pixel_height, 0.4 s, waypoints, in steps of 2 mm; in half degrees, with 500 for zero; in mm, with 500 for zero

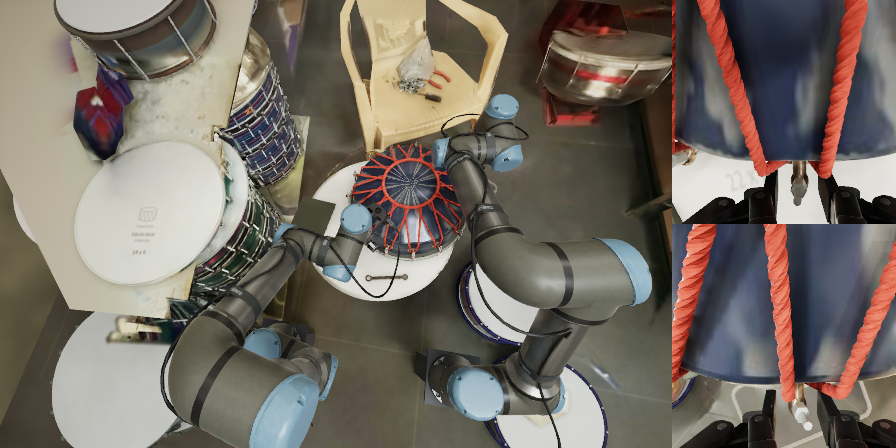R 355 1010 539, -11 99 -3, -50 -2 87, 34. L 8 1015 287, 8 99 11, 66 3 -75, 33. Camera 1541, -8 94 32, 100 8 0

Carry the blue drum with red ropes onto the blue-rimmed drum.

R459168265500500500466 L363239263500500500467
